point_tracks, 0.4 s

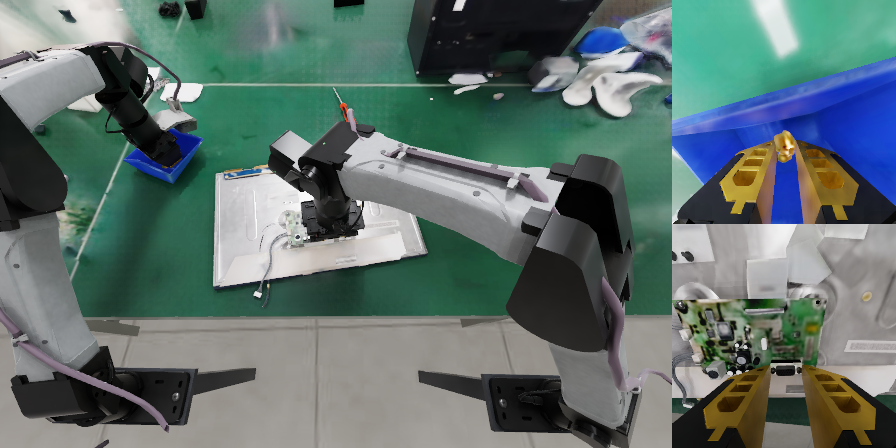R -8 17 549, -2 38 92, 99 -15 8, 30. L -396 -154 658, -2 40 91, 81 55 -22, 17. Camera 541, 0 -44 -90
0: (332.3, 205.6, 0.438)
1: (319.3, 234.4, 0.547)
2: (344.3, 230.6, 0.551)
10: (136.9, 121.6, 0.548)
11: (174.4, 162.9, 0.654)
12: (163.9, 155.3, 0.662)

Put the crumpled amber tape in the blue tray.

0: (332.5, 207.3, 0.441)
1: (327.3, 234.7, 0.551)
2: (337.3, 233.2, 0.552)
10: (134.8, 119.2, 0.542)
11: (173.0, 160.6, 0.649)
12: (163.3, 153.5, 0.656)
